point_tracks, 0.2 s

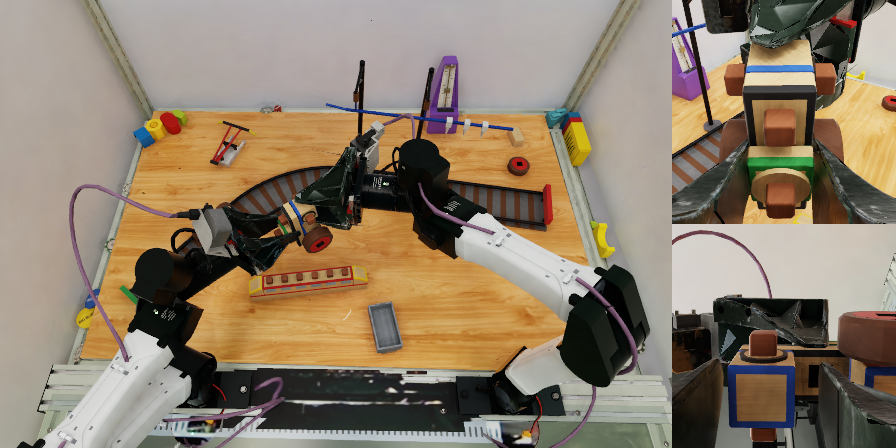R -49 -33 738, -98 -11 16, 9 48 87, 51. L -80 3 744, 83 -55 0, 49 74 -45, 31. Camera 953, -2 -51 -86
0: (379.9, 211.6, 0.719)
1: (302.4, 191.6, 0.707)
2: (308.9, 214.6, 0.769)
10: (225.4, 266.3, 0.744)
11: (294.0, 237.5, 0.733)
12: (280.2, 214.2, 0.756)

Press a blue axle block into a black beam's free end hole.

0: (384.2, 212.4, 0.718)
1: (306.7, 192.0, 0.706)
2: (312.9, 215.1, 0.769)
10: (225.7, 266.8, 0.745)
11: (292.6, 235.3, 0.737)
12: (282.1, 217.5, 0.755)
